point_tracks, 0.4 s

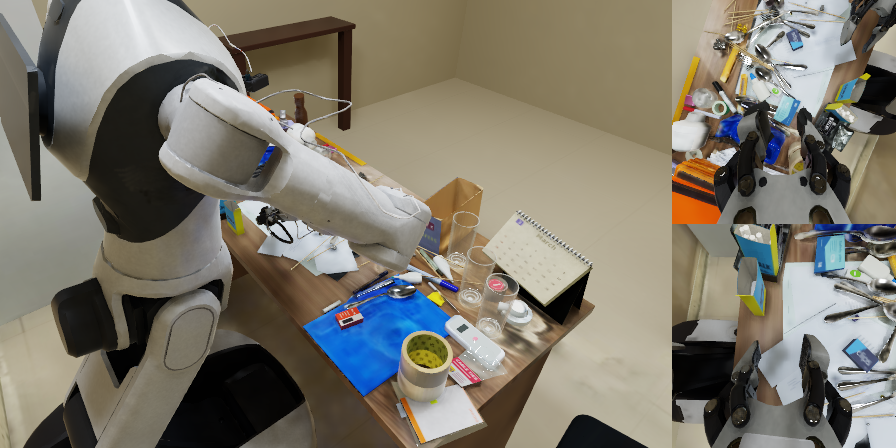R -179 -19 1174, -48 15 87, 77 -41 49, 56. L -233 -273 1289, 58 79 18, -51 53 -67, 34. Camera 784, 0 -79 -61
0: (285.2, 208.8, 1.070)
1: (255.6, 222.7, 1.155)
2: (279.8, 211.3, 1.193)
10: (229.5, 94.4, 1.267)
11: (249.3, 133.2, 1.271)
12: (261.3, 126.0, 1.308)

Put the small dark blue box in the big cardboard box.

0: (304.9, 191.3, 1.087)
1: (277.1, 215.8, 1.167)
2: (299.5, 202.6, 1.209)
10: (229.6, 94.4, 1.267)
11: (249.1, 133.4, 1.270)
12: (261.5, 125.9, 1.308)
